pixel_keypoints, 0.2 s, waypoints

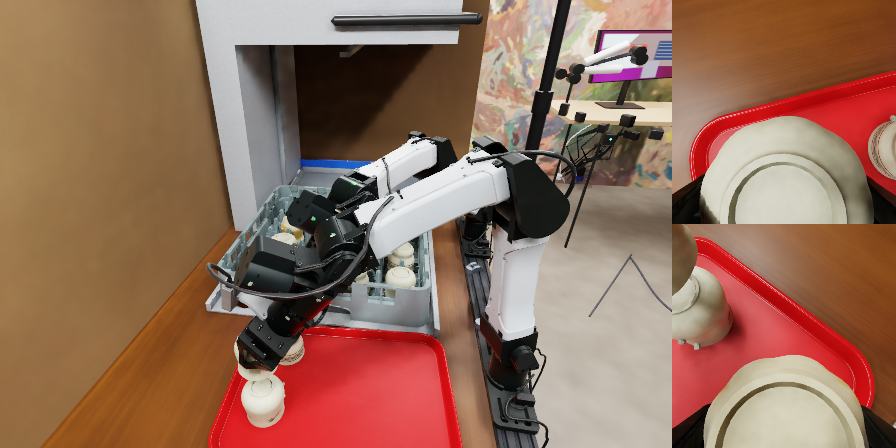R -95 154 731, -53 85 7, -54 -40 74, 65. L -123 194 603, -54 62 56, 36 -43 83, 68. Camera 624, -2 -87 -49

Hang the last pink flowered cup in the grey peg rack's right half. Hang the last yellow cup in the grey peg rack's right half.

R494481523469567539457552495 L478567537445611505430635563
